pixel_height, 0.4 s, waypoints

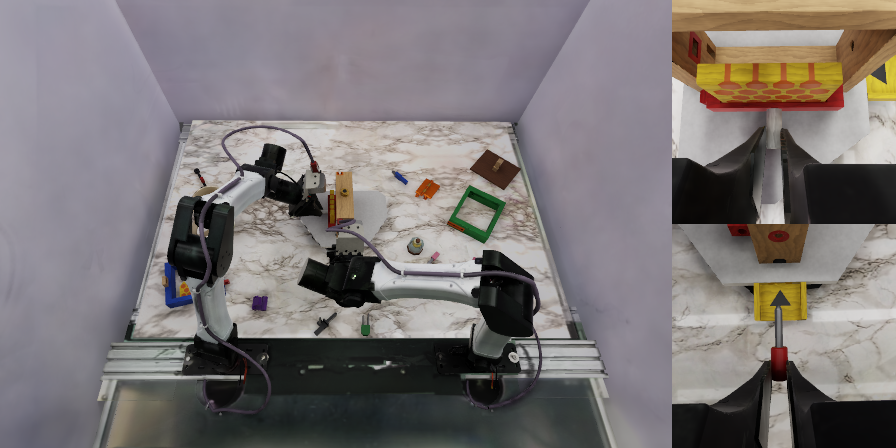R 29 851 364, 0 64 77, 100 -1 1, 12. L -39 868 538, 86 51 2, 2 0 -100, 12. Camera 951, 1 87 50, 100 -1 0

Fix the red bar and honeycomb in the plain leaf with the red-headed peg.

R345266101500500501488 L320210087501502501488
